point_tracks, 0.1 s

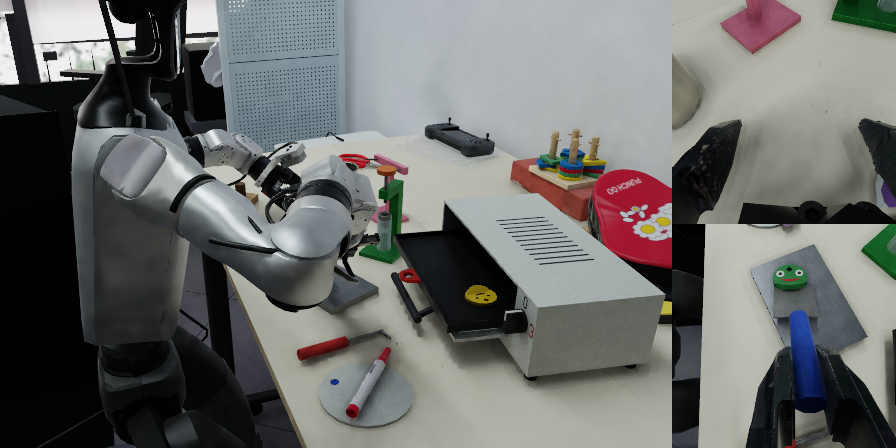R -11 45 883, -17 41 89, 95 -15 26, 15. L -53 -35 1213, 79 61 9, -22 41 -88, 83. Camera 510, 0 -91 -42
0: (343.7, 220.3, 0.776)
1: (316.2, 257.6, 0.879)
2: (339.8, 253.6, 0.888)
10: (259.6, 168.2, 1.202)
11: (301.7, 216.5, 1.167)
12: (315.4, 196.0, 1.258)

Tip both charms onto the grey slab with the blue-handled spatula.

0: (345.4, 218.4, 0.774)
1: (323.4, 257.5, 0.877)
2: (337.1, 255.6, 0.882)
10: (259.6, 168.2, 1.202)
11: (301.8, 216.4, 1.167)
12: (315.5, 195.9, 1.258)
